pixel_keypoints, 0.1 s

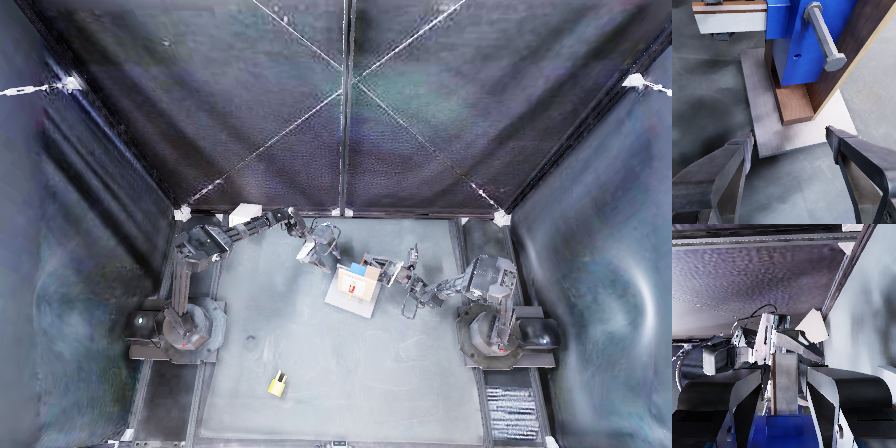R 97 110 1190, -82 -53 23, -4 45 89, 21. L -9 125 1221, 65 70 29, -52 69 -50, 57. Camera 1251, 1 -44 -90

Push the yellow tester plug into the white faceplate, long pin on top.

R562584500531550508530553492 L460543476483591487492555492
